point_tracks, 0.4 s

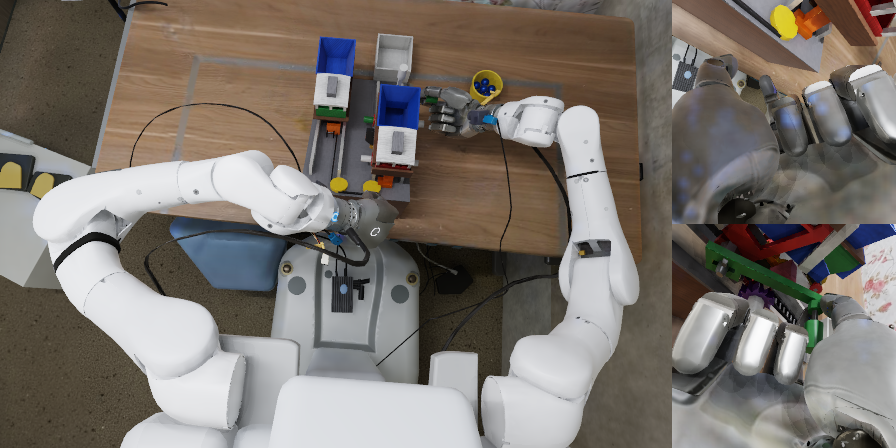R 190 -298 952, -95 -28 11, -3 -27 -96, 10, tips -56 -151 232, -55 -169 233, -29 -143 139, -8 -144 134, 11 -149 126. L 43 -17 839, -8 -40 91, 98 14 14, 28, tips -64 148 220, -63 185 221, -33 153 124, -12 156 120, 8 161 112. Camera 1037, 0 -20 -98
0: (468.7, 108.7, 0.939)
1: (416.7, 99.2, 0.967)
2: (418.8, 91.8, 0.938)
3: (-0.056, -0.151, 0.232)
4: (-0.055, -0.169, 0.233)
5: (-0.029, -0.143, 0.139)
6: (-0.008, -0.144, 0.134)
7: (0.011, -0.149, 0.126)
10: (365.4, 241.6, 0.730)
11: (368.4, 217.6, 0.843)
12: (345.4, 214.3, 0.836)
13: (-0.064, 0.148, 0.220)
14: (-0.063, 0.185, 0.221)
15: (-0.033, 0.153, 0.124)
16: (-0.012, 0.156, 0.120)
17: (0.008, 0.161, 0.112)

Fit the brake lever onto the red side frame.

0: (468.1, 109.3, 0.946)
1: (416.5, 99.6, 0.970)
2: (417.9, 94.2, 0.952)
3: (-0.056, -0.151, 0.233)
10: (365.4, 241.6, 0.730)
11: (368.8, 217.8, 0.843)
12: (344.9, 214.3, 0.836)
